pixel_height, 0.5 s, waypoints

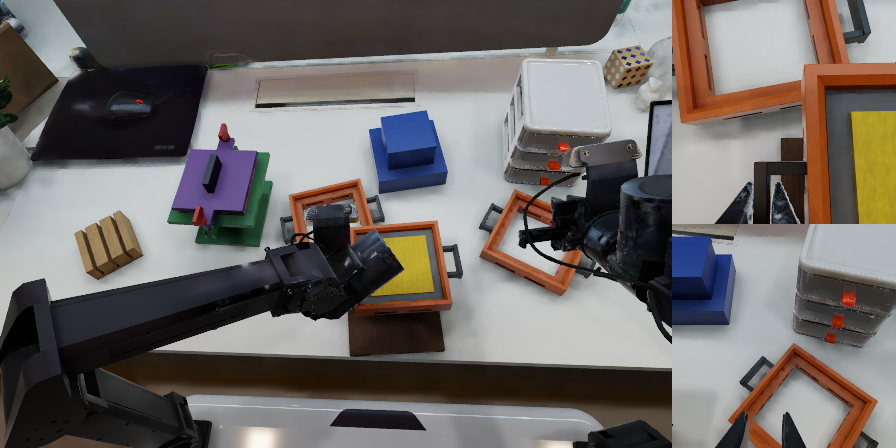R 248 513 298, -7 58 81, 100 -1 9, 18. L -63 637 277, -2 83 56, 100 0 3, 6. Camera 742, -9 87 48, 99 11 0

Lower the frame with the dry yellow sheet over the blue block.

R580207234501497500501 L358144183508495499494
